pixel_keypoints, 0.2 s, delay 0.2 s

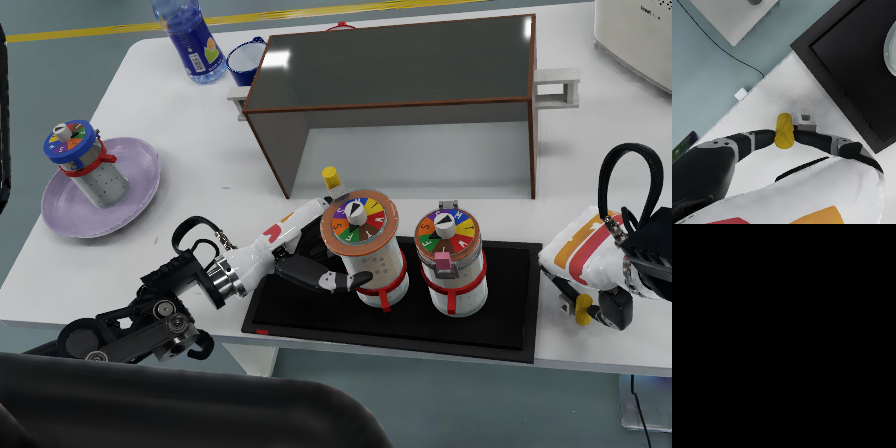R 259 86 708, 25 58 77, -57 -55 61, 15, tips -8 114 203, -9 152 206, -16 119 145, -37 124 145, -55 128 144. L 35 30 774, 93 28 -23, 35 -81 46, 65, tips -17 103 185, -14 193 188, 1 134 131, 21 141 129, 39 150 128. Camera 715, -25 -58 -77

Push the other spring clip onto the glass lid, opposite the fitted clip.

R688451396700576416685558405i500500500m500500500 L434504508534529498522571525t501500500i500500500l500500500
